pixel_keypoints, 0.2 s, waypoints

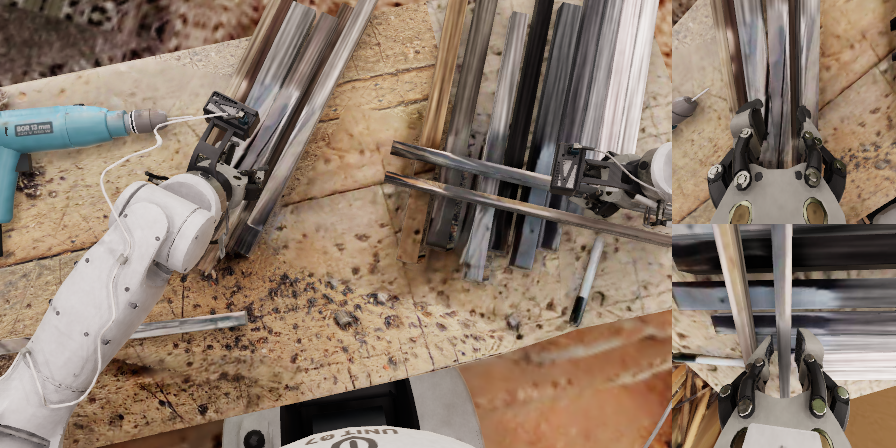R 383 -56 904, -34 6 94, 23 -96 14, 30. L -137 -91 873, 25 -38 89, 90 43 -7, 42. Camera 930, 0 -15 -99

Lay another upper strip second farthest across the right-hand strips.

R802435500738474500743426501 L377456515430430513392403513
